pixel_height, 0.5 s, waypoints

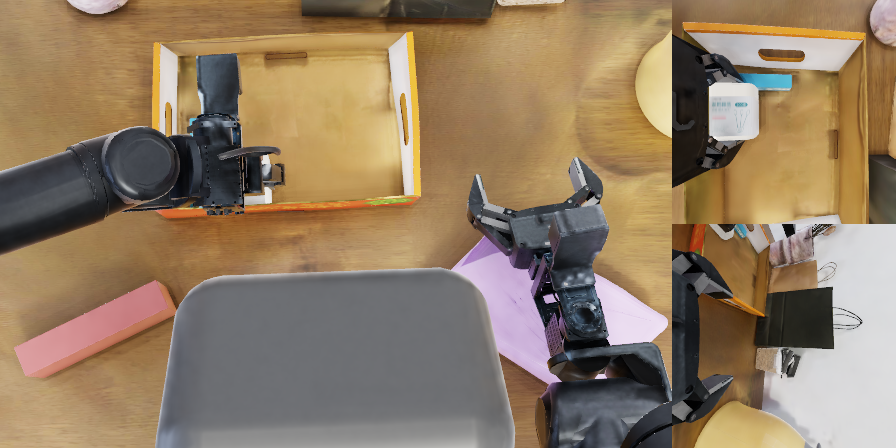R 213 933 277, -17 27 95, 99 0 17, 107. L -126 1049 286, -1 98 18, 100 0 5, 81. Camera 1082, 0 98 21, 100 0 0

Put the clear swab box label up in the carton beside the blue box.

L225184030500500500489
